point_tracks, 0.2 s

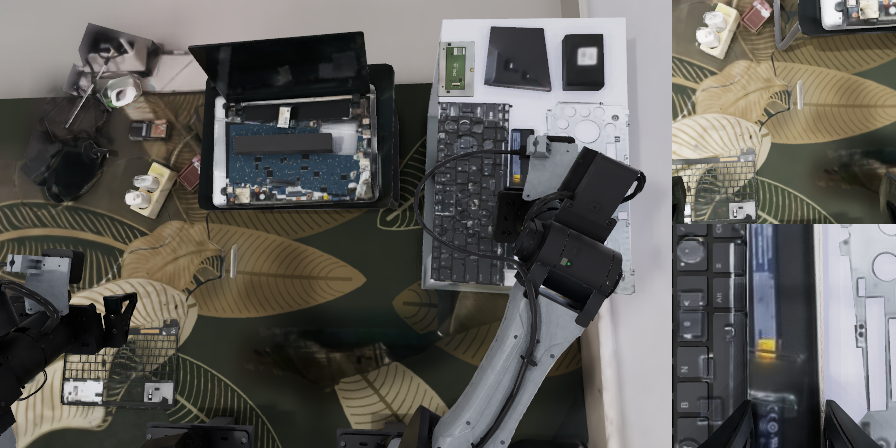R 261 -31 674, 15 -30 94, 99 6 -14, 36. L -337 105 685, 12 -29 95, 99 2 -12, 98. Camera 1091, -12 -15 -98
0: (547.4, 228.4, 0.561)
1: (503.7, 200.8, 0.678)
2: (545.9, 202.8, 0.670)
10: (36.4, 343.7, 0.571)
11: (136.1, 300.5, 0.678)
12: (57.4, 297.6, 0.692)

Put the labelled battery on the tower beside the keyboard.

0: (547.1, 228.4, 0.561)
1: (497.9, 201.3, 0.680)
2: (551.2, 203.9, 0.670)
10: (36.3, 343.8, 0.571)
11: (136.0, 300.5, 0.678)
12: (57.3, 297.6, 0.692)
